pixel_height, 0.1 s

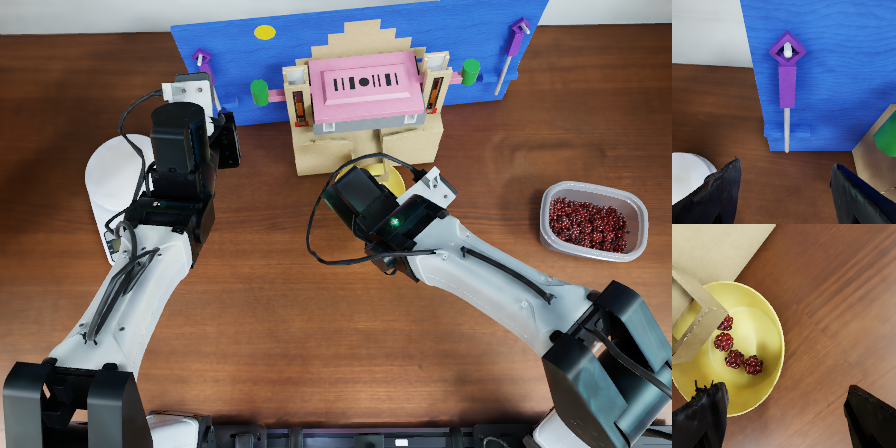R 80 799 301, 14 87 48, 72 24 -65, 60. L -198 695 420, -10 50 86, 99 0 11, 55. Camera 895, -1 94 35, 100 1 0

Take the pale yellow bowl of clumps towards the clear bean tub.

R396220092500503501501 L205117200500500500501
